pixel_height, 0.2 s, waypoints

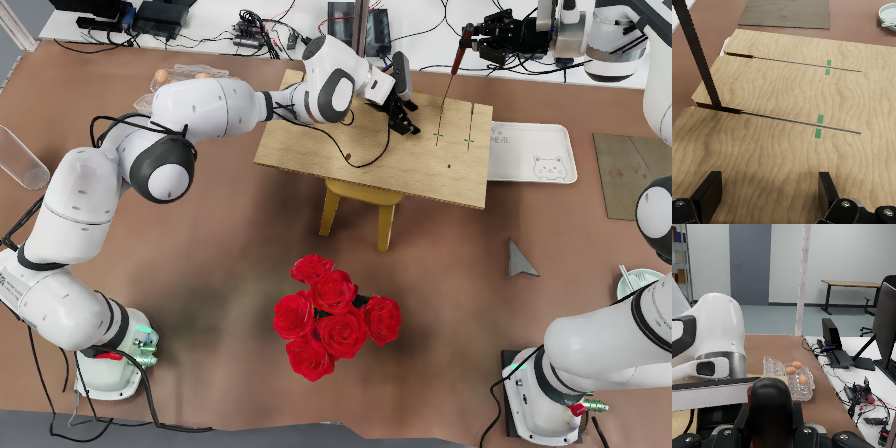R 299 713 809, -93 25 25, 23 -8 97, 31. L 221 939 765, 74 68 0, 0 0 -100, 71. Camera 1196, 2 90 44, 100 -2 0

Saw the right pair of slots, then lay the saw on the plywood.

R469038493494498500469 L415123243500501500499
